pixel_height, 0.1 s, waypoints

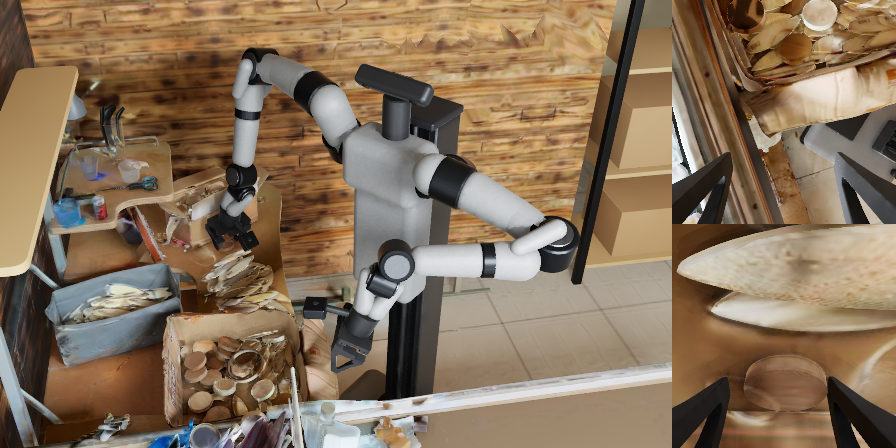R -300 1251 1741, -18 96 22, -75 1 -66, 60. L 6 1065 1105, -40 92 7, 14 -1 99, 64. Base. Camera 1267, 0 56 83, 100 0 0

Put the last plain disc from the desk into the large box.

R226242016500500500484 L339356202500500499501 B500500500
